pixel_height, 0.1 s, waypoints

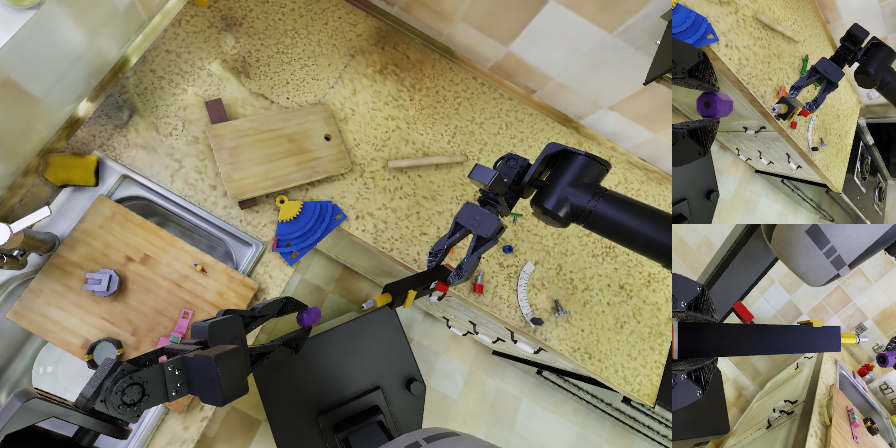R 304 662 25, -53 33 -78, -52 60 61, 32. L 28 553 -42, 79 57 22, 21 8 -97, 26. Camera 799, 14 97 19, 99 -14 0

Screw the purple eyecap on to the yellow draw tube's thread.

R439278138500499500468 L318320258499496493474
